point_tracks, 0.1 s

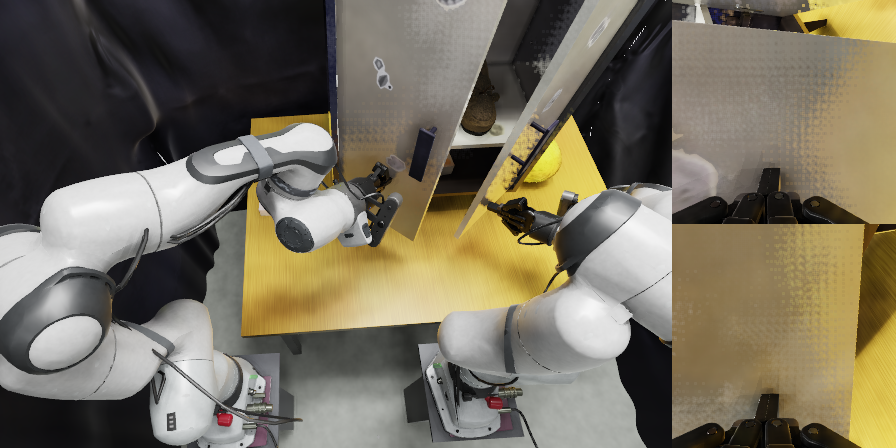R 422 -46 1043, -68 -40 61, 25 66 71, 2. L 117 -103 910, 54 -35 77, -33 75 57, 1. Camera 1118, -2 -47 -88
0: (538.0, 224.7, 0.969)
1: (493.4, 204.0, 1.035)
2: (493.1, 209.7, 1.051)
10: (361.0, 194.7, 0.817)
11: (384.1, 183.6, 0.916)
12: (387.8, 176.2, 0.903)

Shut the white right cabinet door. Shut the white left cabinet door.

0: (523.4, 214.7, 0.979)
1: (481.0, 192.7, 1.042)
2: (480.6, 198.2, 1.058)
10: (375.7, 182.7, 0.830)
11: (393.6, 171.8, 0.931)
12: (397.1, 163.7, 0.919)
